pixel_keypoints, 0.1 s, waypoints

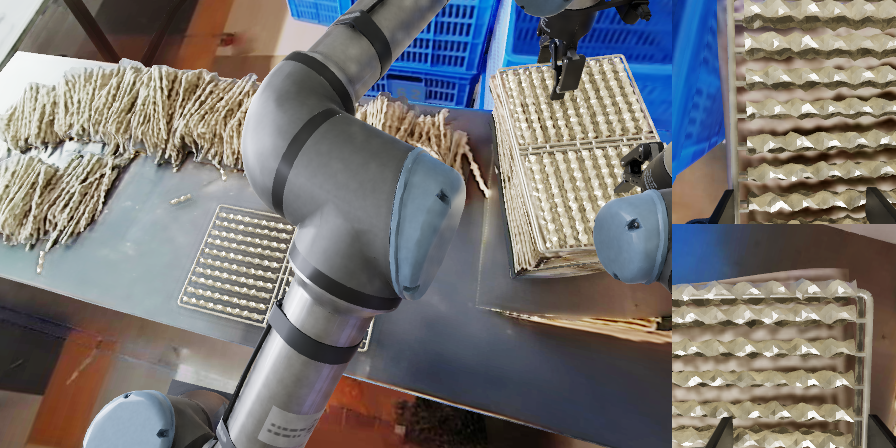R 440 -8 643, 14 36 92, 3 93 -37, 88. L 383 -256 769, 20 48 85, 1 87 -49, 88. Camera 757, -11 -44 -89

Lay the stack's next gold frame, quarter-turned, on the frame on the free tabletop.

R844424472786434476805531478 L735189474725313476709249478
